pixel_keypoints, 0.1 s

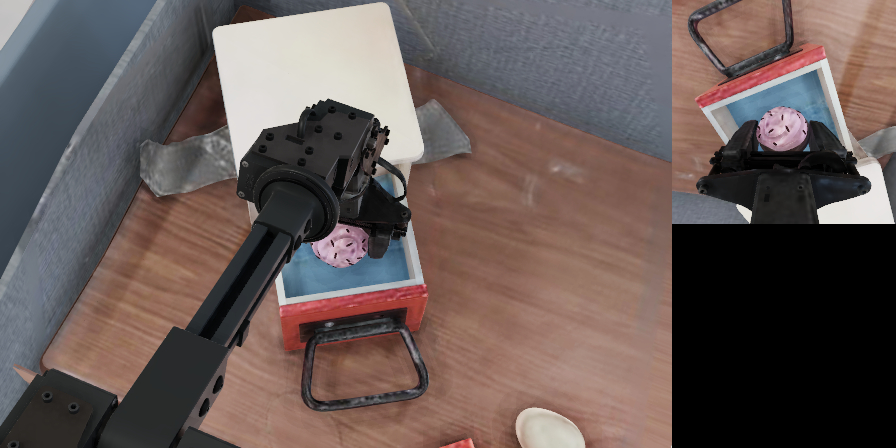R 3 7 729, 0 39 92, -98 -20 9, 47. Camera 755, 0 -41 -91

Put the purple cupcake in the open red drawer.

R505406500521518502488508498
